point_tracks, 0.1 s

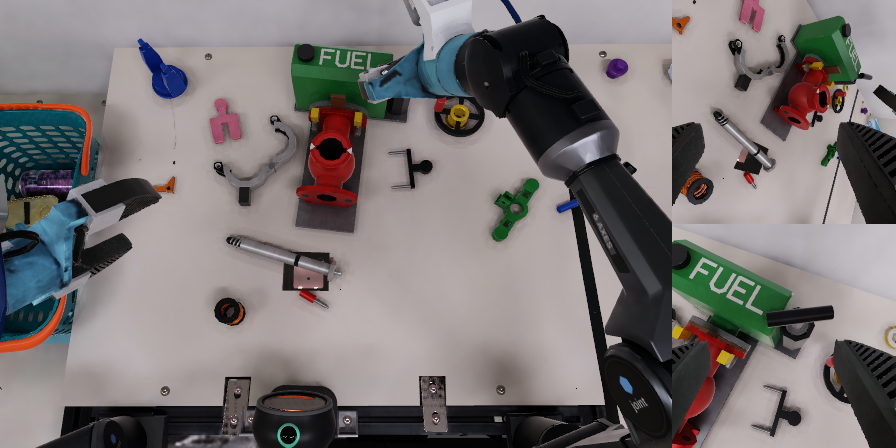R 96 -200 606, -21 -30 93, 93 -35 10, 82. L -229 -3 527, 48 -40 78, 57 -53 -63, 93. Camera 709, -1 -28 -96
0: (450.8, 67.7, 0.494)
1: (373.5, 82.0, 0.601)
2: (445.9, 56.6, 0.611)
10: (25.5, 273.0, 0.434)
11: (148.1, 193.1, 0.492)
12: (117.9, 246.4, 0.563)

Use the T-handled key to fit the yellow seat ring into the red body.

0: (461.5, 60.0, 0.501)
1: (381.0, 76.3, 0.606)
2: (451.1, 46.9, 0.617)
10: (25.4, 273.0, 0.434)
11: (148.3, 192.7, 0.491)
12: (117.7, 246.6, 0.563)
